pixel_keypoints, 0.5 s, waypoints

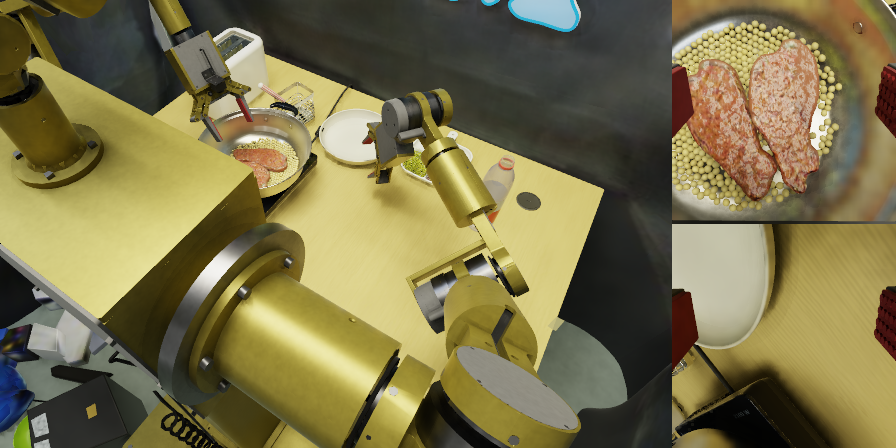R 82 -159 1074, -26 11 96, 15 99 -7, 77. L -224 -208 968, 39 79 47, -69 59 -43, 79. Camera 863, 0 -58 -81

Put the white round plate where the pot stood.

R543379522526369521531430521 L372284500381378498418343501
